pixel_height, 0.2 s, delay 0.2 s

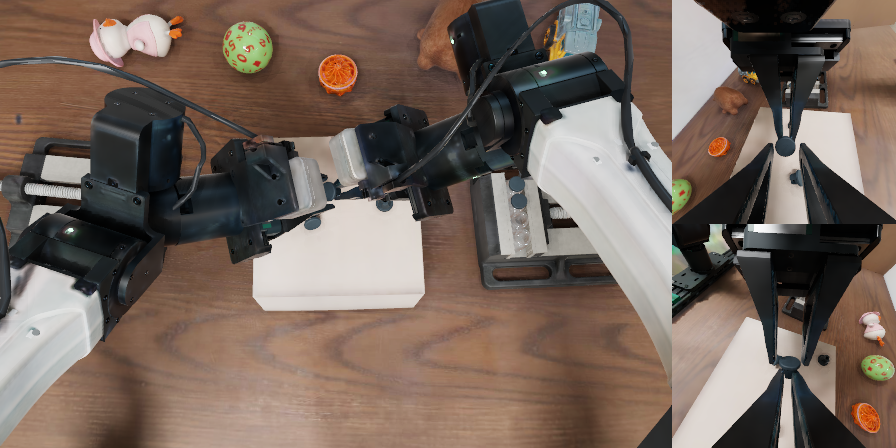R 6 538 187, -81 57 -11, -25 -17 95, 9. L -21 532 180, 84 48 27, 22 15 -96, 26. Camera 712, -1 96 27, 100 1 0

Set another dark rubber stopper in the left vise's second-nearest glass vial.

R346189175500500500495 L318194181500500500490
